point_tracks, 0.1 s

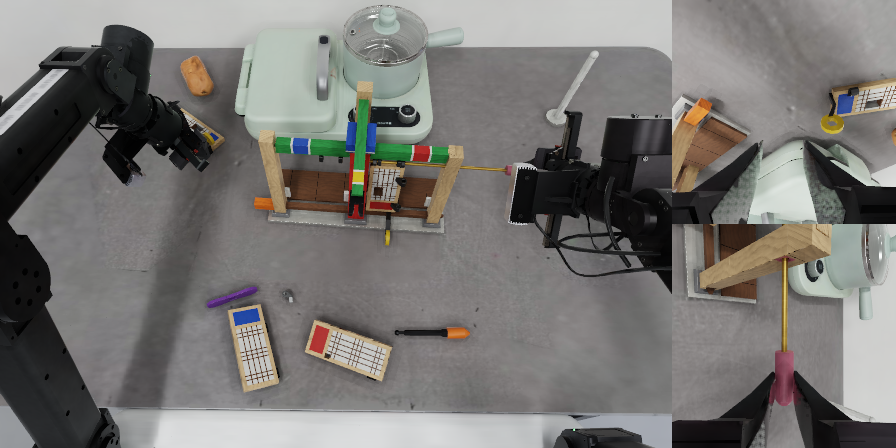R 270 -73 640, -20 -27 94, 6 -96 -26, 14. L -226 -124 737, 26 18 95, -67 -67 32, 29. Camera 702, 0 -49 -87
0: (587.7, 189.1, 0.527)
1: (524.0, 184.2, 0.644)
2: (528.1, 160.6, 0.636)
10: (150.7, 118.3, 0.624)
11: (189.8, 139.1, 0.745)
12: (207.0, 157.4, 0.730)

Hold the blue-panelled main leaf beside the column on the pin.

0: (587.6, 189.2, 0.527)
1: (524.9, 179.6, 0.643)
2: (527.2, 165.7, 0.637)
10: (136.5, 115.1, 0.673)
11: (176.6, 132.0, 0.794)
12: (194.8, 147.4, 0.779)
